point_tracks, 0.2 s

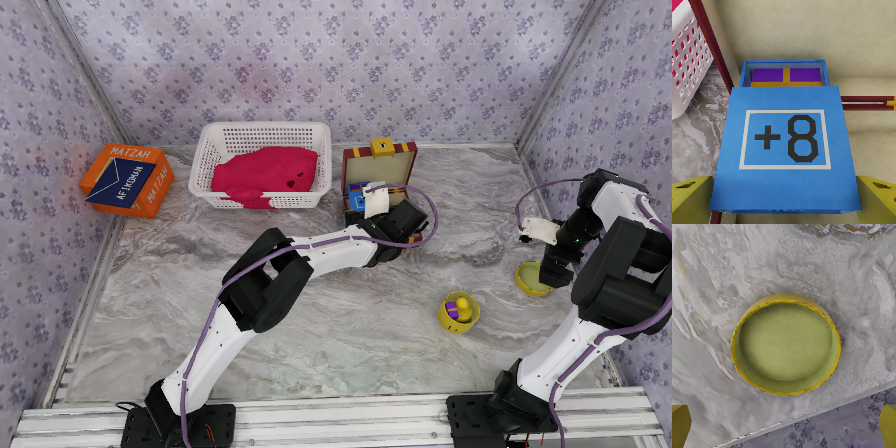R 476 84 877, -2 57 82, 44 -73 52, 92. L 77 -28 954, -15 -41 90, 99 -13 10, 67. Camera 848, 2 -57 -82
0: (577.8, 232.1, 0.778)
1: (545.5, 282.3, 0.848)
2: (553.6, 242.8, 0.906)
10: (380.0, 233.9, 0.846)
11: (385.2, 210.2, 0.959)
12: (350.1, 214.8, 0.950)

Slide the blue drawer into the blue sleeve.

0: (577.7, 232.1, 0.778)
1: (545.5, 282.5, 0.847)
2: (553.5, 242.8, 0.906)
10: (377.9, 238.6, 0.859)
11: (381.3, 217.1, 0.973)
12: (351.1, 220.7, 0.966)
